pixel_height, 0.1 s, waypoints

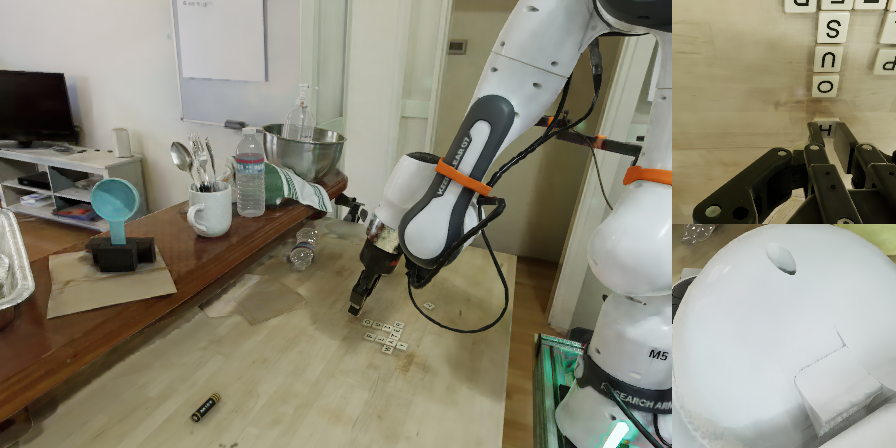R 65 484 732, -28 95 12, -41 0 -91, 17. Camera 518, 2 38 92, 100 -5 0

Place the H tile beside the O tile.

R357310027500500500483
